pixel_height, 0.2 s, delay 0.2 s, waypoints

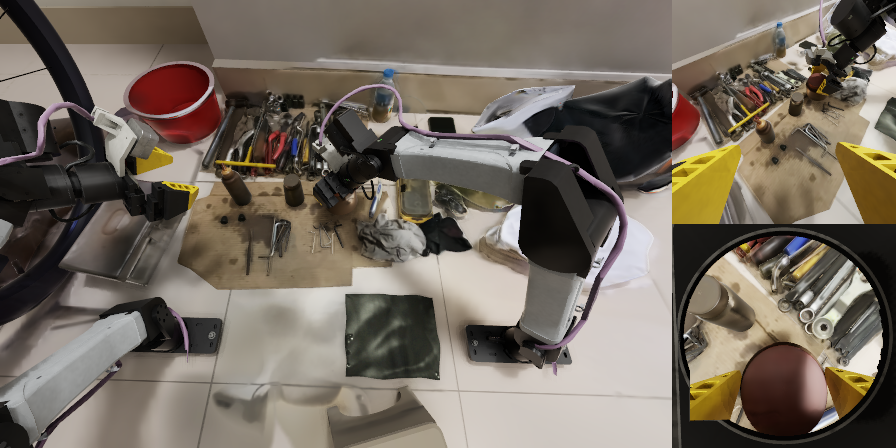R -7 534 385, -37 86 36, 70 0 72, 87. L -286 368 288, 60 57 56, 69 0 -73, 94. Camera 613, -1 89 46, 100 1 0

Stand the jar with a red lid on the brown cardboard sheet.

R329178089511499512459 L178175245499499500501
